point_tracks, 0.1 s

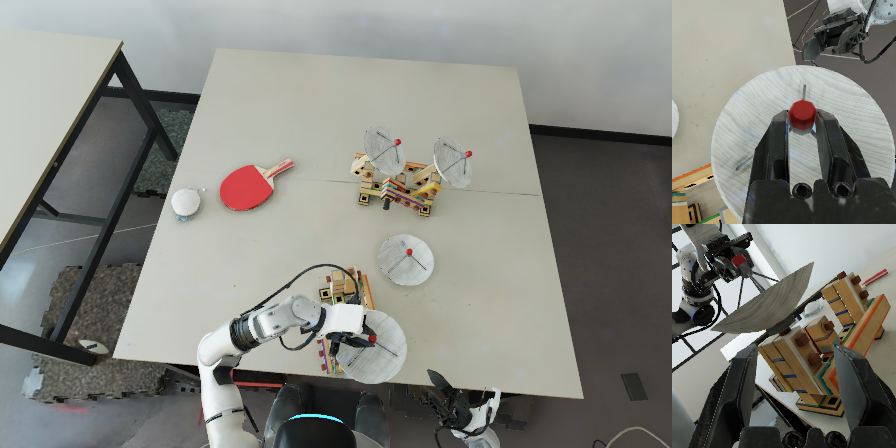R 198 340 833, -67 -74 7, 44 -32 84, 49. L 70 234 786, 85 41 34, -20 84 -50, 17. Camera 1050, 1 -47 -88
0: (467.0, 424.7, 0.824)
1: (424.1, 392.7, 0.804)
2: (431.9, 371.4, 0.862)
10: (319.8, 320.4, 0.744)
11: (369.2, 348.5, 0.776)
12: (372.0, 330.3, 0.795)

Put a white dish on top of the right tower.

0: (467.0, 424.5, 0.824)
1: (424.0, 392.7, 0.804)
2: (431.9, 371.1, 0.862)
10: (319.9, 321.4, 0.750)
11: (369.6, 345.0, 0.787)
12: (371.1, 335.3, 0.797)
